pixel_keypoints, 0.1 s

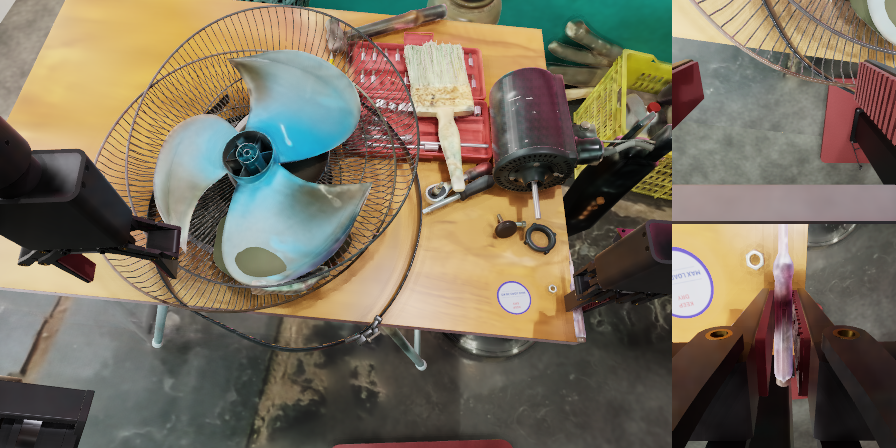R 332 106 626, -3 40 92, 100 8 0, 10. L -233 55 529, -1 41 91, 100 -4 3, 86. Camera 643, 3 -41 -91

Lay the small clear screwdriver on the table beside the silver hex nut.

R790582523730619519744619519 L251509502
